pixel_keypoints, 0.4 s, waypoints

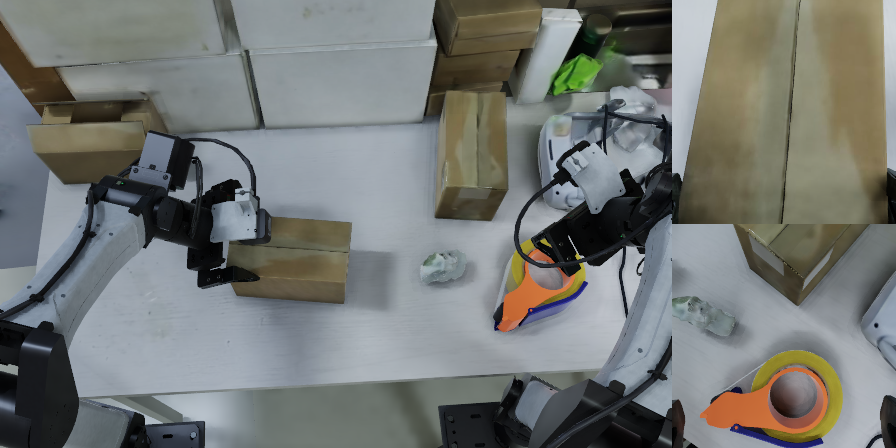R 304 -3 849, -31 -1 95, 80 -54 26, 98. L -124 28 939, 63 24 73, 3 94 -33, 98. Camera 990, 0 -40 -92

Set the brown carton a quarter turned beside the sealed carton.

R797497499696535499761460500 L350502513415598505417482514
